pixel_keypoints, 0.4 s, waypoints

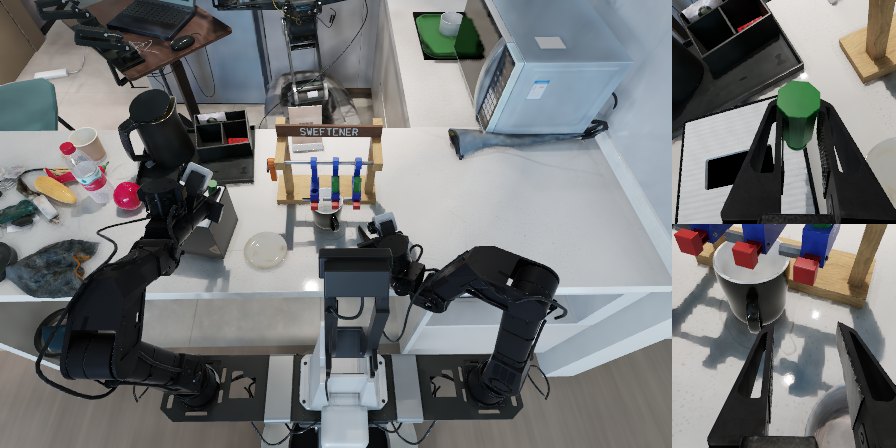R 76 9 896, -33 -58 74, 94 -28 20, 34. L -277 -79 849, 18 -54 82, 91 40 7, 18. Camera 904, 1 -55 -84

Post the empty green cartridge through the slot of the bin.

R554556500520512499543500501 L328485518358446516349441516
